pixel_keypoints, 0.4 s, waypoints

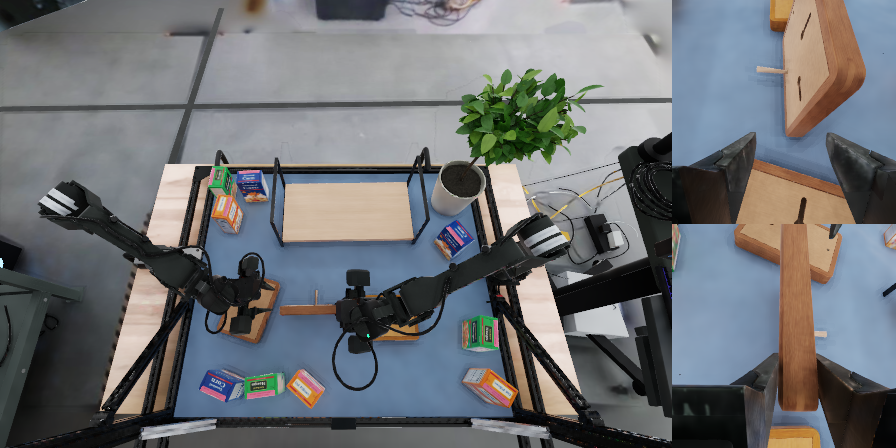R 9 215 792, -67 18 72, -2 -97 23, 22. L -175 197 824, 72 30 63, 0 90 -43, 49. Camera 920, 0 -41 -91

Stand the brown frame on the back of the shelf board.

R538602519504620511503608509 L411612506453642501454598504
